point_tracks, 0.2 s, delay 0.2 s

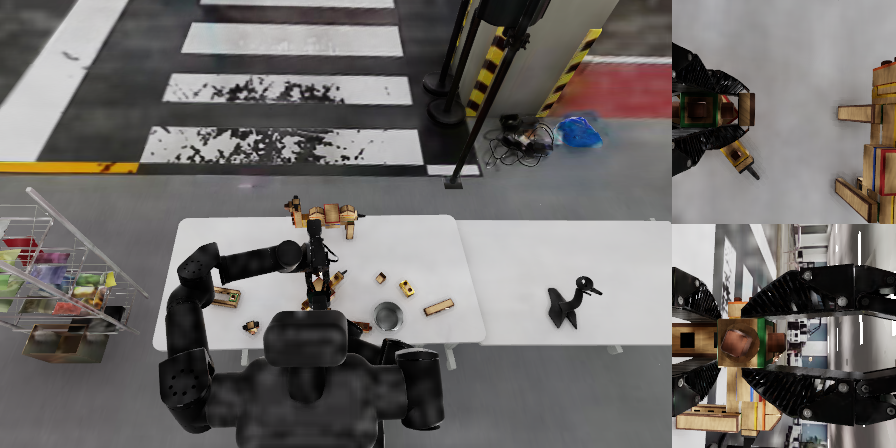R -75 167 1388, -11 -84 54, 99 -9 6, 31. L -69 163 1314, -4 29 96, 99 -9 7, 31. Camera 1429, 2 -53 -85
0: (319.1, 296.5, 1.324)
1: (310.0, 267.7, 1.386)
2: (323.1, 266.5, 1.390)
10: (316.7, 262.3, 1.199)
11: (324.0, 267.9, 1.316)
12: (310.1, 269.2, 1.312)

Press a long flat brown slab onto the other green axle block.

0: (311.7, 297.2, 1.322)
1: (304.8, 268.2, 1.385)
2: (314.3, 267.3, 1.388)
10: (316.6, 264.5, 1.174)
11: (322.1, 270.1, 1.290)
12: (311.8, 271.1, 1.287)
